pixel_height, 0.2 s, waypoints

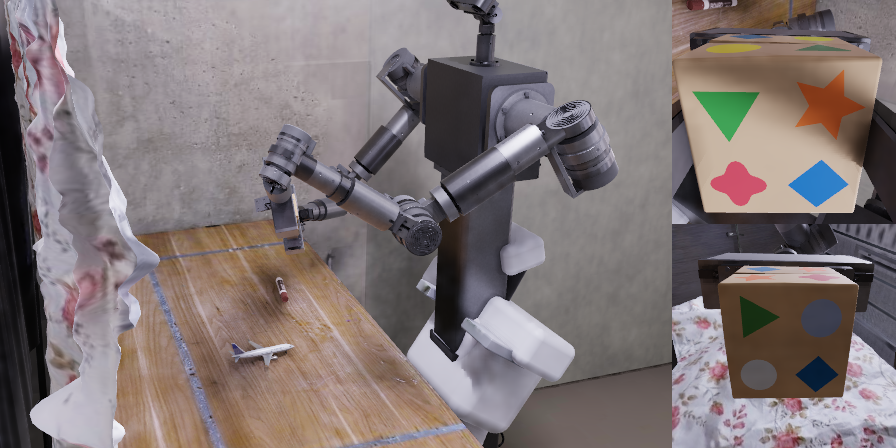R -106 574 1649, 1 -48 -88, -16 -87 47, 80. L -110 544 1593, -1 48 88, -18 -86 47, 49. Camera 891, 0 34 94, 100 0 0

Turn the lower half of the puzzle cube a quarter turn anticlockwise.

R286210329499501502500 L284207347500501500457
